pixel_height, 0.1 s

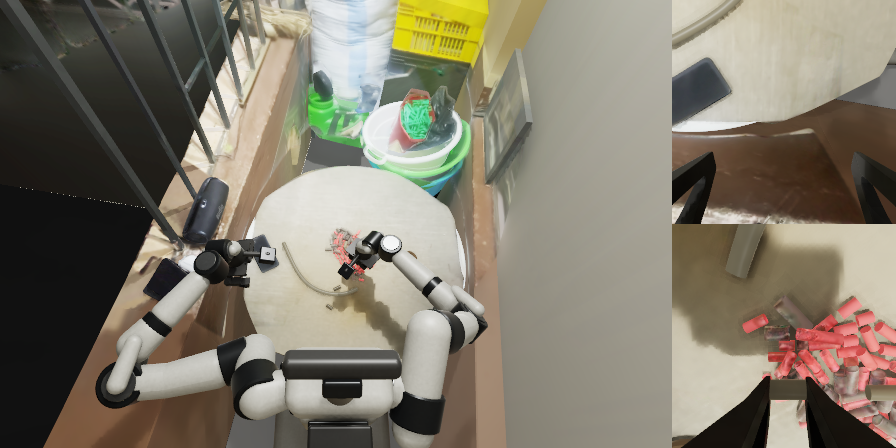R 117 1191 559, 0 100 -2, -77 1 64, 21. L -229 1020 454, 17 99 0, 0 0 -100, 86. Camera 1242, 2 86 52, 100 -3 0

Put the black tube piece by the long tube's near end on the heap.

R359260051502504500497 L247271222500500500501
